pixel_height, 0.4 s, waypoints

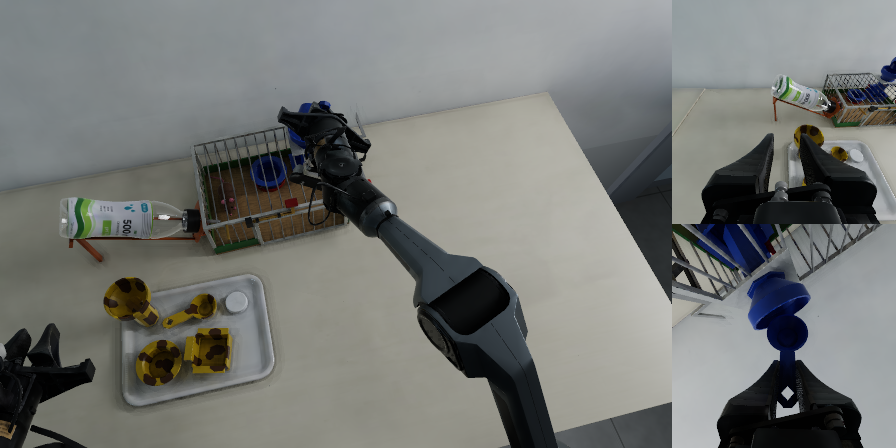R -30 658 576, -17 37 91, -87 -49 3, 18. L -379 605 159, -18 46 87, 98 2 19, 30. Camera 864, 0 88 47, 100 0 0

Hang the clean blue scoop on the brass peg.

R317111214502500499484 L037338259500500500501
